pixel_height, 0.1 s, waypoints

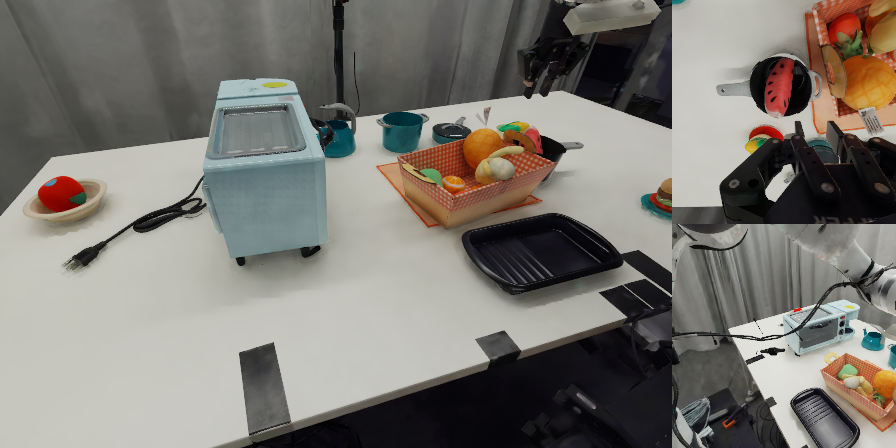R 419 220 719, 3 98 18, -99 6 -15, 33. Camera 427, -2 62 78, 100 3 0

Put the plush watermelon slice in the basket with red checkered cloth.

R541100183498521501527
